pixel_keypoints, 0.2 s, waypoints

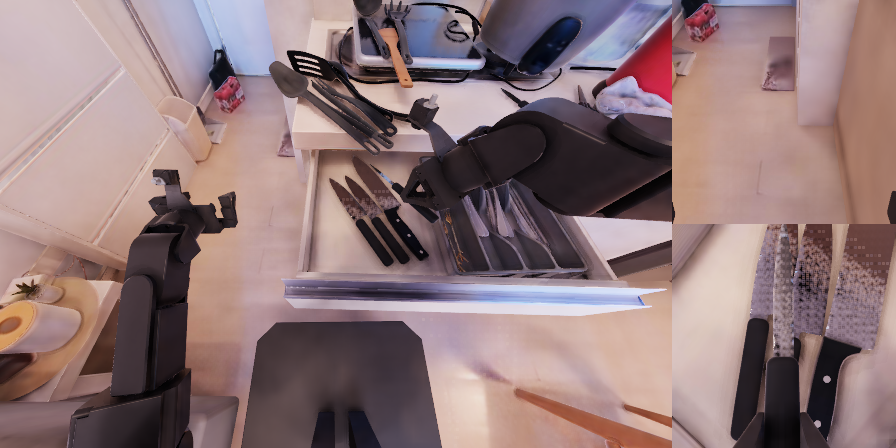R 126 -50 362, -38 21 90, 78 -45 43, 16. L -283 -61 478, -3 -62 79, 100 -1 3, 99. Base. Camera 282, 1 -50 -86

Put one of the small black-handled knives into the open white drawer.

R616428542552475536559468517 L346511500 B500500499
